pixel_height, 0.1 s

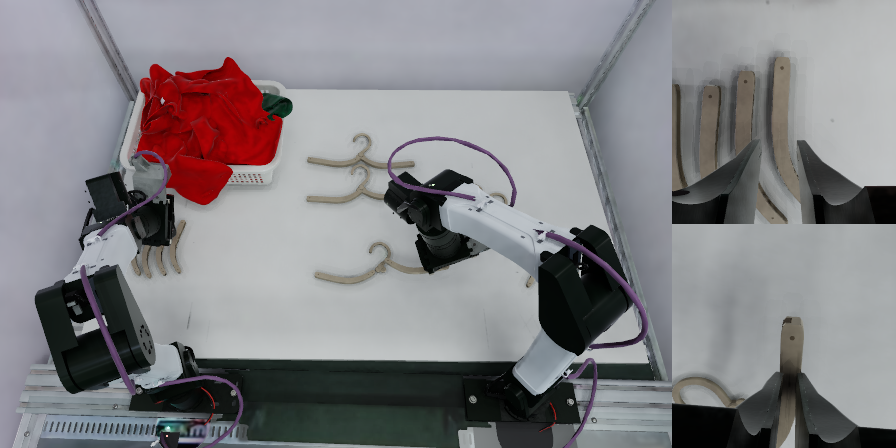R 182 865 385, 35 93 7, 19 0 -98, 11. L -364 885 484, 11 74 66, 99 0 -15, 25. Camera 947, -1 87 48, 100 1 0

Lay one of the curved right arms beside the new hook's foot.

R438268074500500500489 L167228062500500500499
